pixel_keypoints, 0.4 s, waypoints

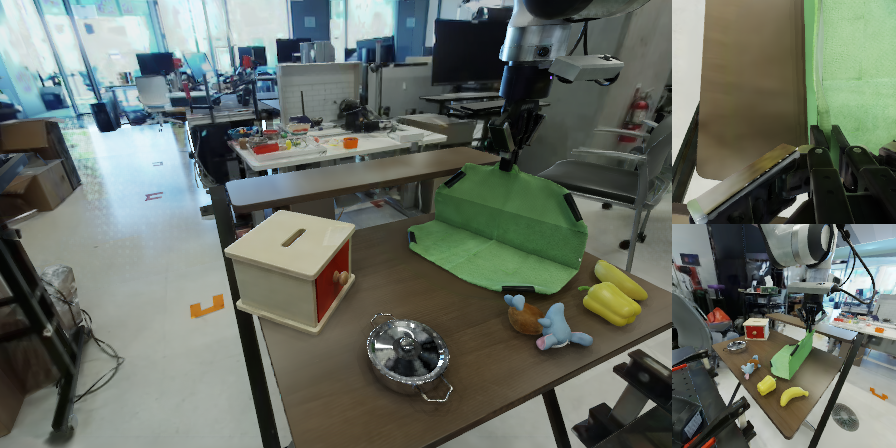R 318 -111 603, 3 89 45, -84 27 -48, 9. Camera 357, -3 -89 -46

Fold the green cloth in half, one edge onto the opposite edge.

R673314466662417468655420475
